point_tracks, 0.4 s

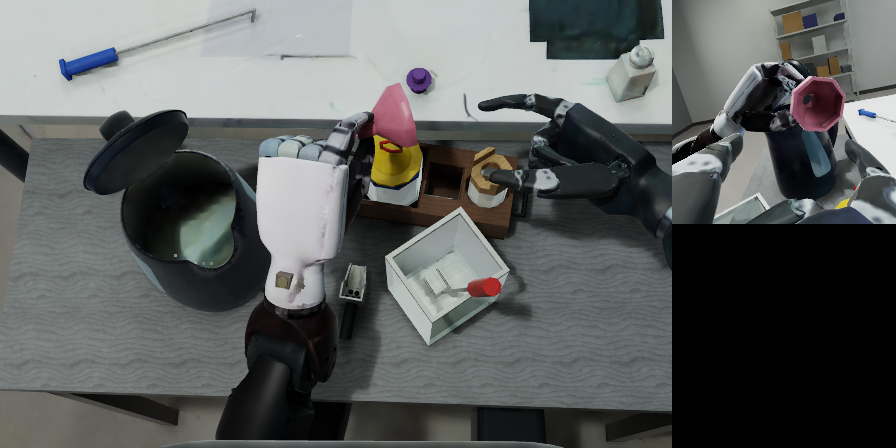R 144 -71 737, -100 4 -5, -6 -85 52, 73, tips -1 87 171, -5 175 179, -10 98 117, -31 99 119, -48 100 120. L 29 -88 748, 45 -74 51, -9 -60 -80, 19, tips -7 113 157, -7 159 166, 8 110 110, 33 113 109, 41 115 111. Camera 849, -8 -31 -95
0: (628.3, 140.3, 0.743)
1: (505.7, 187.9, 0.713)
2: (489.0, 104.9, 0.761)
3: (-0.001, 0.087, 0.171)
4: (-0.005, 0.175, 0.179)
5: (-0.010, 0.098, 0.117)
6: (-0.031, 0.099, 0.119)
7: (-0.048, 0.100, 0.120)
10: (306.4, 224.9, 0.687)
11: (367.0, 112.7, 0.732)
12: (369.3, 142.1, 0.763)
13: (-0.007, 0.113, 0.157)
14: (-0.007, 0.159, 0.166)
15: (0.008, 0.110, 0.110)
16: (0.033, 0.113, 0.109)
17: (0.041, 0.115, 0.111)

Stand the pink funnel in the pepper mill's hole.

0: (628.3, 140.6, 0.742)
1: (506.0, 190.7, 0.711)
2: (488.5, 102.6, 0.762)
3: (-0.001, 0.088, 0.170)
4: (-0.005, 0.174, 0.179)
10: (318.5, 248.7, 0.708)
11: (386.4, 139.0, 0.742)
12: (390.1, 152.2, 0.759)
